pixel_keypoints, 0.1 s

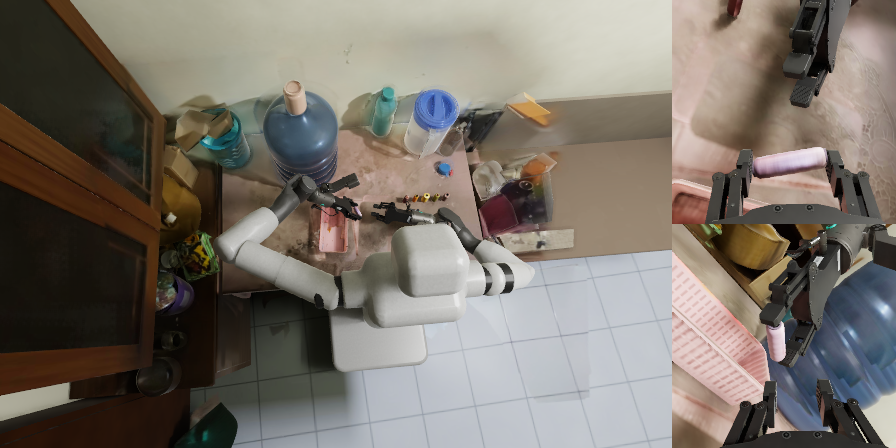R 151 -53 1361, -98 -20 -1, 16 -76 -63, 31. L 79 -49 1355, 73 26 63, 22 79 -58, 56. Camera 1419, 0 -29 -96

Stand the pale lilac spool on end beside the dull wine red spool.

R566486483534489486536471478 L502461489527484490523466486
